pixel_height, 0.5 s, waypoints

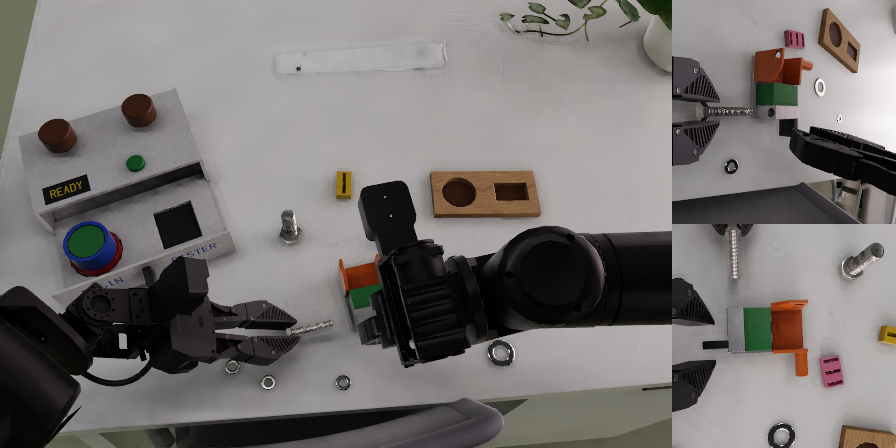R 72 698 221, -6 98 19, 97 1 24, 34. L -66 722 224, 74 64 18, 24 0 -97, 18. Camera 767, 0 88 47, 100 0 0

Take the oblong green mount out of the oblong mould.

R373298057492500497536 L285333045500500500482
